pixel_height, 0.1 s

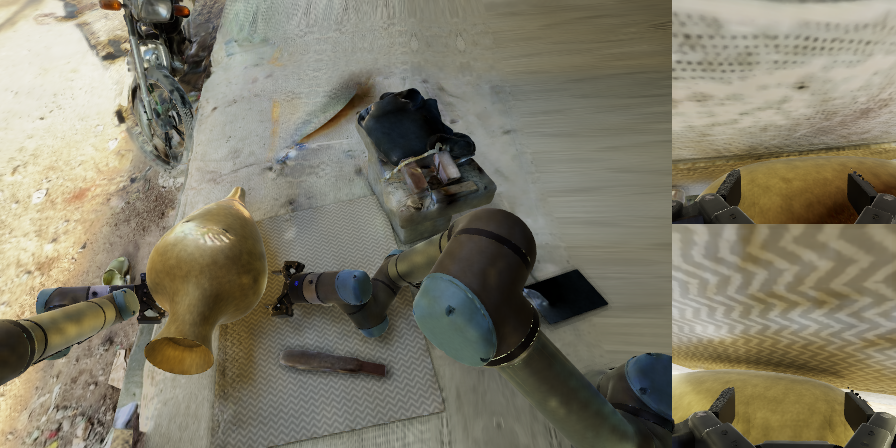R -305 863 434, -82 50 27, -21 17 -96, 88. L -577 876 441, 86 46 23, -21 -9 97, 87. Camera 925, -11 80 59, 99 14 0

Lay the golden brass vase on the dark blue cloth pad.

R269289057500500500499 L184295046500500500500
